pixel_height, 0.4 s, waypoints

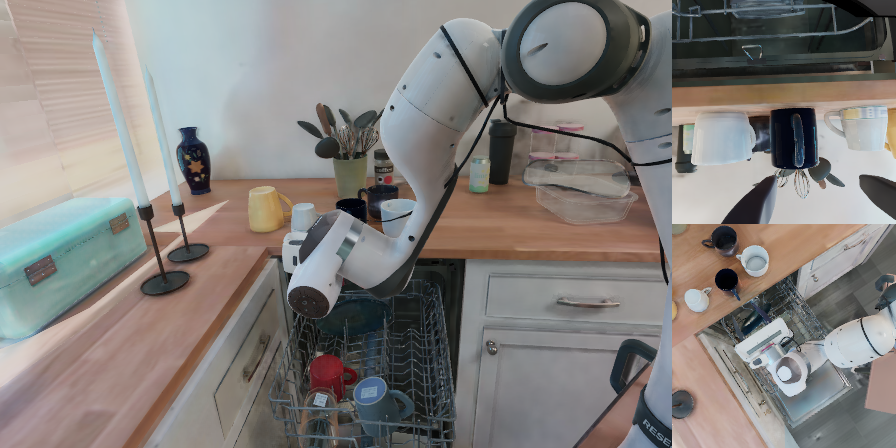R -16 361 849, 15 4 99, -99 -4 15, 82. Camera 446, -2 38 92, 100 6 0

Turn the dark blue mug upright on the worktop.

R343224095498502498501
